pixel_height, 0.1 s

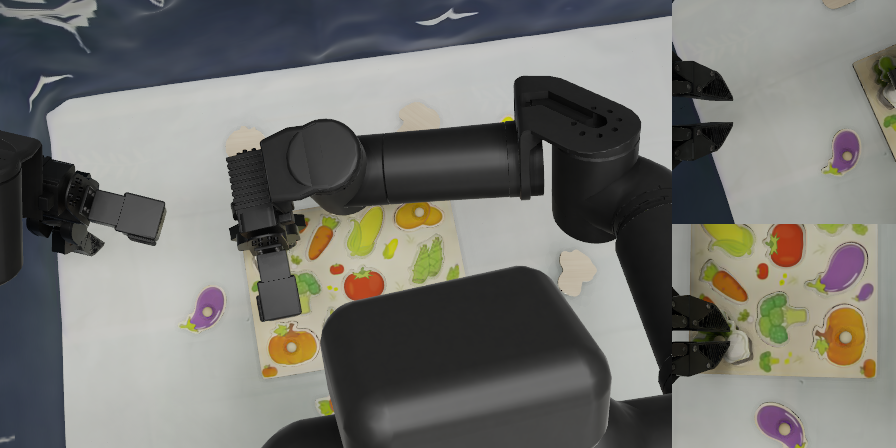R -89 1108 209, 1 100 -1, -98 1 -18, 12. L -308 1050 216, 0 100 0, -23 0 -97, 25. Camera 1139, 0 98 21, 100 0 0

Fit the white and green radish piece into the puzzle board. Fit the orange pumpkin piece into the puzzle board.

R266243033501500501488 L096230089500500500501
